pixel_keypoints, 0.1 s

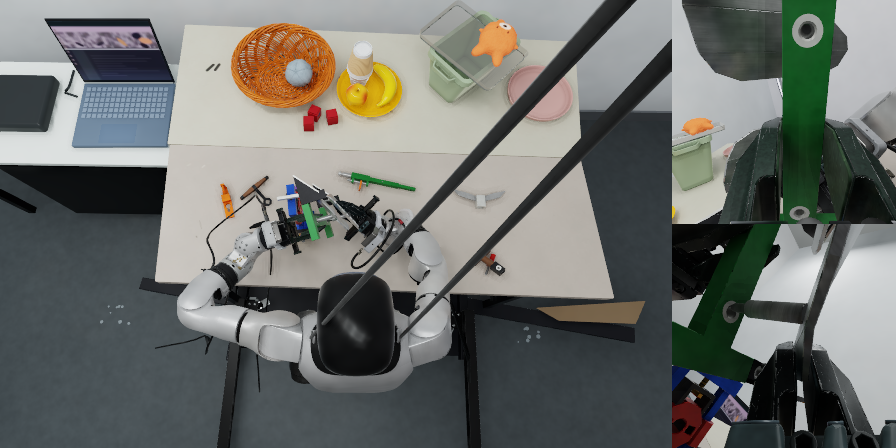R 6 -41 929, -75 -40 -53, 64 -66 -41, 4. L -35 -5 874, 92 -29 -27, 29 96 -5, 20. Camera 1046, 1 -31 -95

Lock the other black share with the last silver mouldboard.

R540504500500477499505469502 L433521500485503501482490499
